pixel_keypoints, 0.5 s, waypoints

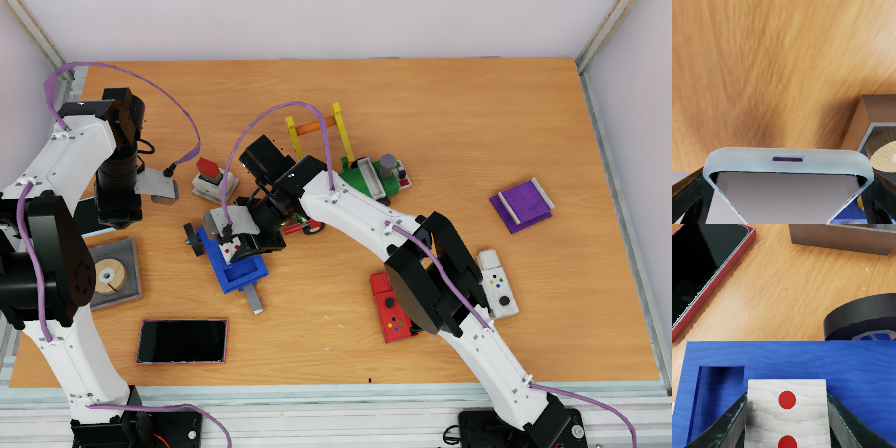R -185 46 858, -69 56 46, -44 -83 34, 36. L -395 -31 878, -35 46 81, 26 88 -39, 75. Camera 863, 1 -40 -92

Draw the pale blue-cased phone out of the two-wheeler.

R442479499405551505396520501 L285379558292467553279415542
